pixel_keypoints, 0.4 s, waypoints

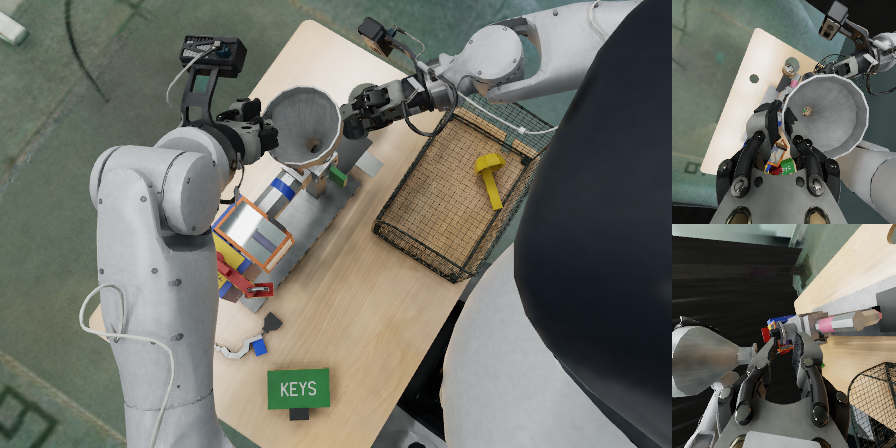R 5 -161 859, -91 25 34, 36 7 93, 23. L -96 -135 728, 29 -42 86, 96 13 -26, 3. Camera 1107, 0 -20 -98

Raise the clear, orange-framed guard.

R584365485505399490514405482 L377420514431373507419374509
